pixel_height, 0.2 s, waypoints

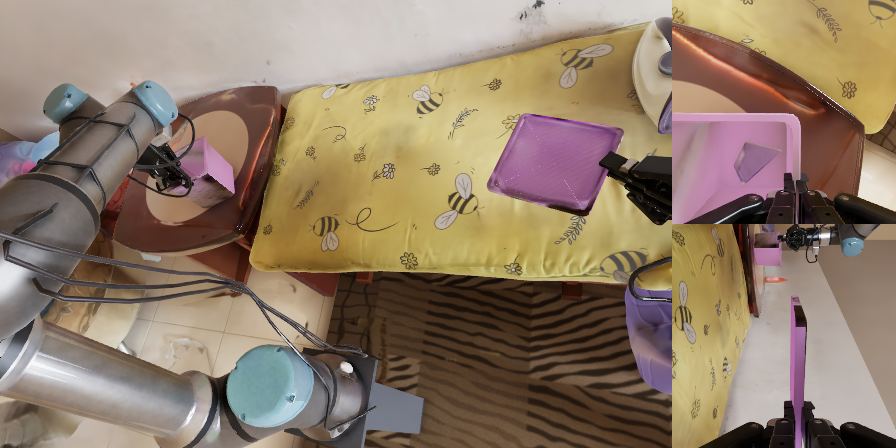R 128 578 333, -62 1 78, 0 -100 1, 9. L -688 607 557, -2 100 4, 22 5 -97, 4. Camera 729, -39 80 47, 90 44 0

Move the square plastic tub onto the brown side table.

R613165151500500500491 L188183117500500500496
